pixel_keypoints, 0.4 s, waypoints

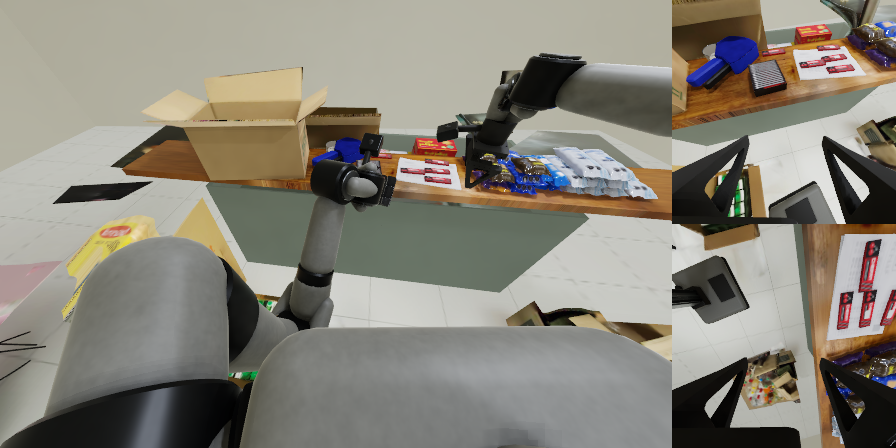R 334 -128 523, 1 62 78, 36 -73 58, 89. L 86 -99 549, 32 -15 93, 92 27 -28, 89. Base. Camera 431, -1 -69 -72

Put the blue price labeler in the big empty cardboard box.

R661353500633444500633405500 L522442500553451500513437500 B520499500
